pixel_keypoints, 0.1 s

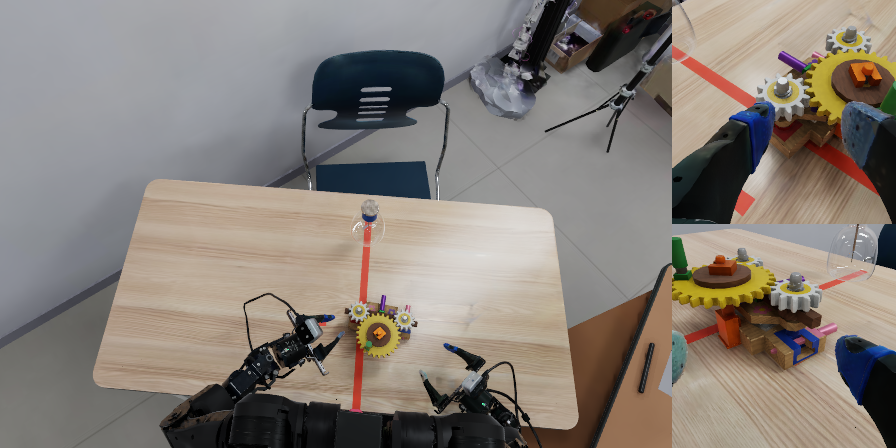R 230 317 1134, -69 -65 31, 72 -62 31, 80. L 3 235 1118, 82 -34 47, 52 77 -36, 37. Camera 1249, 1 -44 -90

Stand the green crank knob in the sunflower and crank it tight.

R637759500582725499612677501 L450672512501655509487621512
